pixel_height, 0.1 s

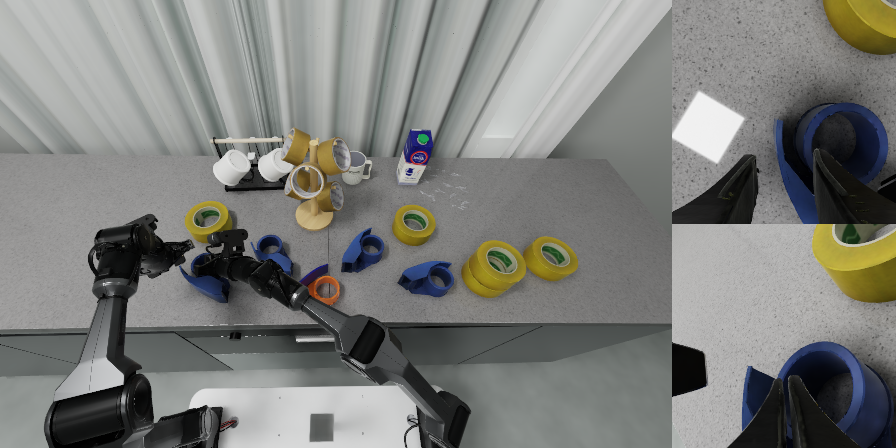R -305 680 357, -80 42 43, 60 60 53, 0. L -379 654 330, -14 93 33, 83 -7 56, 31. Camera 783, 4 82 58, 100 -4 0

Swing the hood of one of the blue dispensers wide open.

R208259103500500500500 L174265112495499501499
